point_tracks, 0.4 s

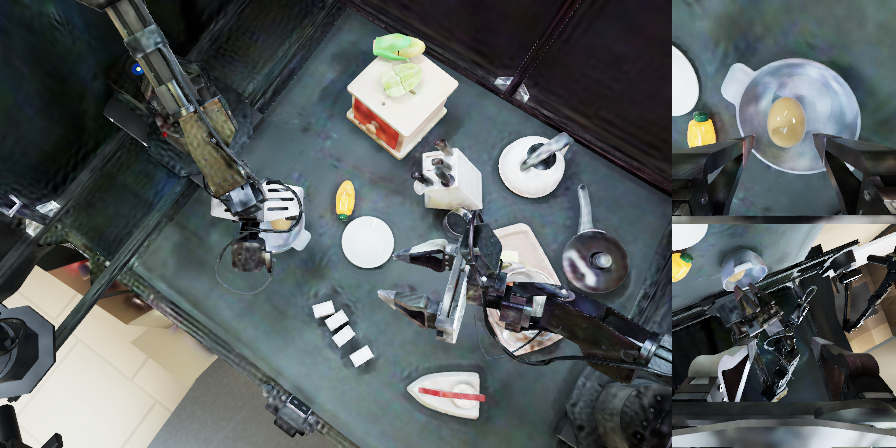R 89 75 660, -91 -18 37, -38 70 -61, 61. L -109 -21 833, 15 20 97, -99 2 15, 53. Camera 875, 0 -25 -97
0: (486.1, 296.2, 0.616)
1: (406.9, 255.6, 0.684)
2: (390.2, 299.2, 0.635)
10: (253.9, 194.8, 0.716)
11: (255.7, 212.7, 0.838)
12: (295.0, 211.8, 0.827)

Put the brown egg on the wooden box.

10: (257.1, 200.8, 0.756)
11: (257.8, 216.3, 0.877)
12: (296.0, 215.6, 0.867)
